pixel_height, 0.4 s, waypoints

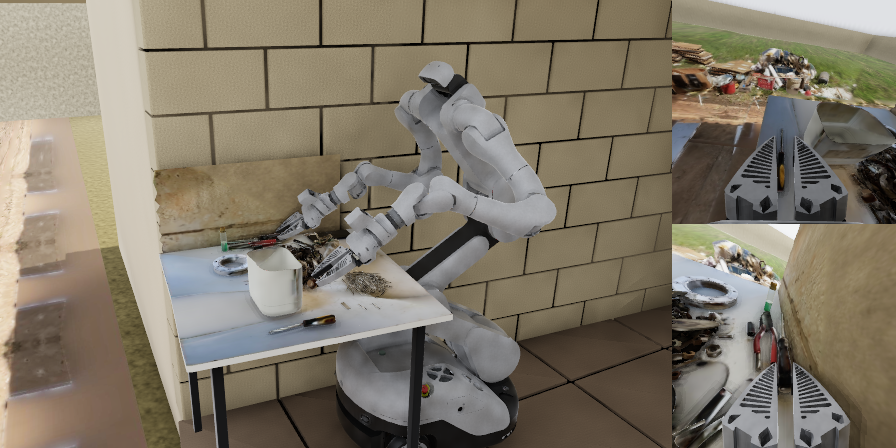R -208 799 2082, -81 58 4, -22 -37 90, 24. L -43 678 1439, -79 58 -20, -34 -14 93, 30. Camera 827, 0 34 94, 100 0 0

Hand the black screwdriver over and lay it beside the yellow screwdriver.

R281234025500501500515 L320278148500500500501
